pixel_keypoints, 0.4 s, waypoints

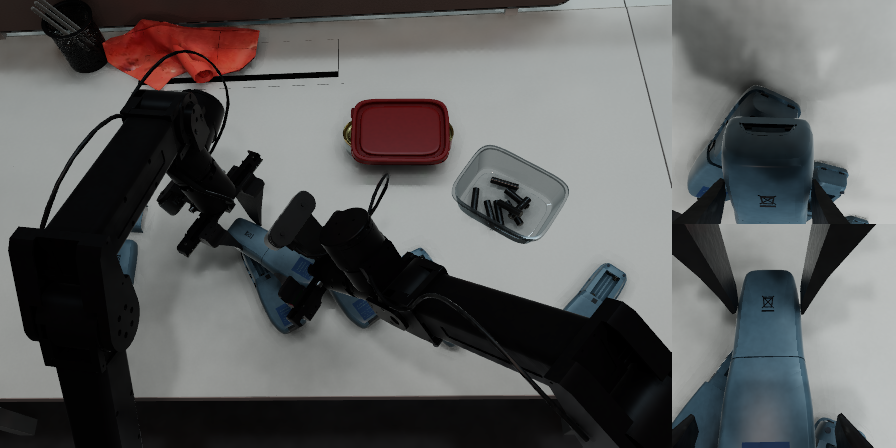R -55 47 881, -63 -11 77, 54 -77 33, 66. L -127 13 913, 36 56 75, 53 -78 33, 41. Camera 882, -8 -44 -90

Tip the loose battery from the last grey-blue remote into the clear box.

R517581526444599523479523524 L370438500416506492408522507
